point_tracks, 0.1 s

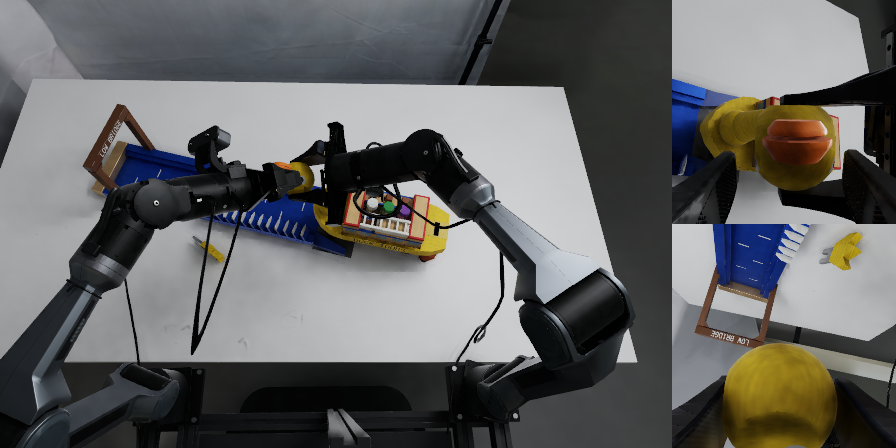R -60 -72 672, -84 8 53, -2 98 -18, 52. L -90 -66 648, 63 -20 75, 74 -13 -66, 58. Camera 851, 2 -38 -92
0: (363.5, 169.1, 0.608)
1: (300.4, 159.6, 0.679)
2: (299.0, 201.6, 0.666)
10: (215.2, 193.1, 0.558)
11: (296.0, 177.6, 0.623)
12: (264.2, 187.0, 0.674)

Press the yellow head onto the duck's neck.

0: (363.5, 169.1, 0.608)
1: (300.1, 171.4, 0.675)
2: (299.4, 189.5, 0.669)
10: (222.6, 191.3, 0.566)
11: (301.7, 175.0, 0.629)
12: (270.0, 184.2, 0.681)
